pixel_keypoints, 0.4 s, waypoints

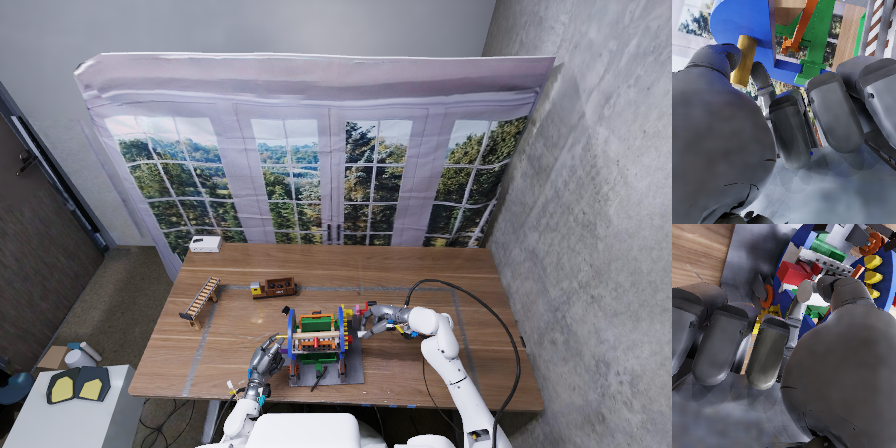R 93 369 1183, -47 83 30, -2 32 -95, 14, tips -68 -150 223, -68 -173 226, -35 -148 128, -15 -150 123, 1 -156 117. L -179 378 1176, 76 -65 1, -7 -7 99, 12, tips -53 160 216, -54 181 218, -27 155 120, -5 155 118, 13 161 109. Camera 1312, -1 -70 -71

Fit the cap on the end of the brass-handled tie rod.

R540622500523660494524665506i500500500m500500500 L420703500447667495446670505t500500500i500499500m500500500l500500500
